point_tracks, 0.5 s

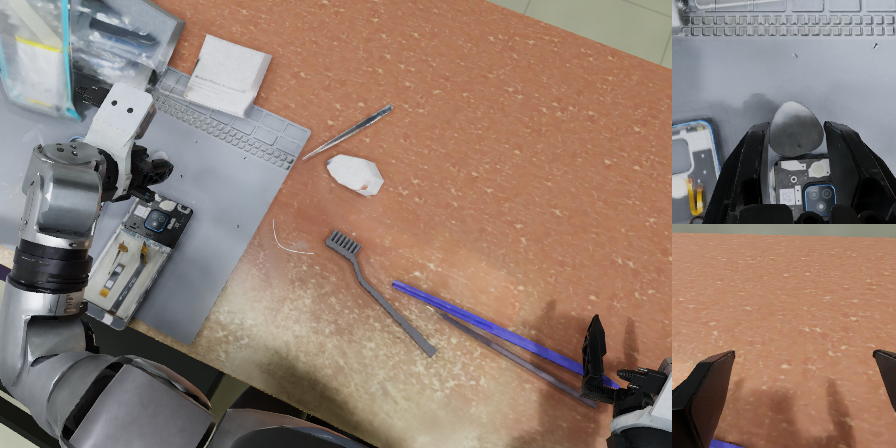R 316 116 638, 20 -76 62, 97 24 -3, 81. L -218 -74 731, 26 -17 95, 88 45 -16, 31. Camera 731, 0 -31 -95
0: (650.6, 447.1, 0.563)
1: (589.6, 322.8, 0.639)
2: (685.0, 346.1, 0.636)
10: (90.1, 171.4, 0.617)
11: (172.1, 171.6, 0.727)
12: (137.0, 153.5, 0.735)

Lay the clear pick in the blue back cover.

0: (650.6, 447.1, 0.563)
1: (589.5, 322.7, 0.639)
2: (684.9, 346.0, 0.636)
10: (9.3, 209.1, 0.600)
11: (103.7, 200.0, 0.710)
12: (73.3, 183.4, 0.716)
